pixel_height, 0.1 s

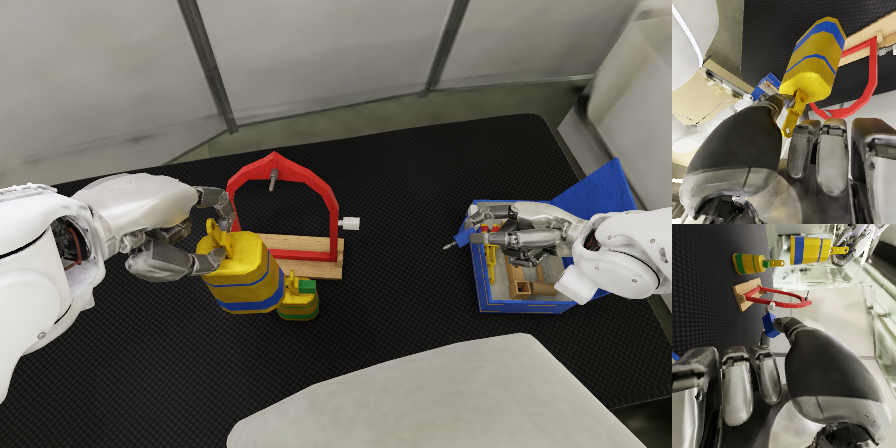R 217 610 306, -96 24 -14, -7 -70 -71, 14, tips -41 -85 196, -38 -105 196, -20 -77 99, -1 -80 93, 17 -86 82. L -133 448 214, 39 92 1, -2 0 100, 14, tips -43 85 194, -41 108 194, -21 76 101, -1 78 95, 16 83 83. Camera 780, 0 88 47, 100 0 0

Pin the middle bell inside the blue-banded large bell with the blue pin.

R448244177509504526486 L256225342500506504486t500500500i500500500
